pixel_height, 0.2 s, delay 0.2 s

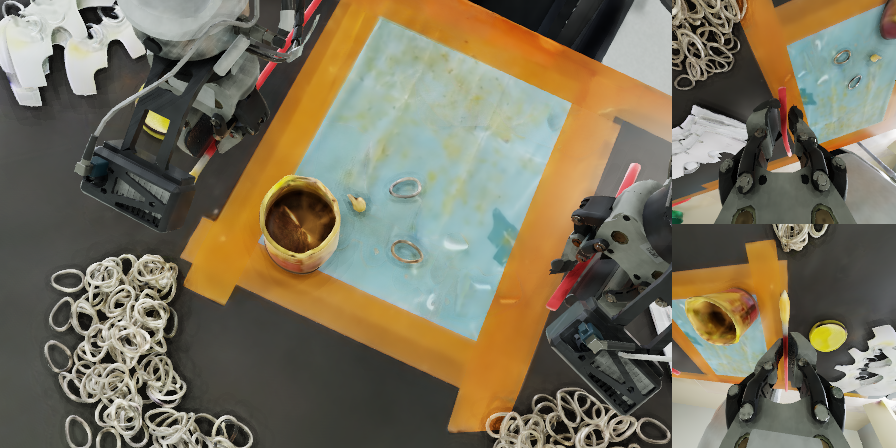R -71 574 226, 2 98 -19, -88 11 46, 6. L 218 573 116, -27 96 -8, -73 -15 67, 10. Camera 643, 4 96 26, 100 -4 0

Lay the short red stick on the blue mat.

R223154027516511503494 L579294038508479476497
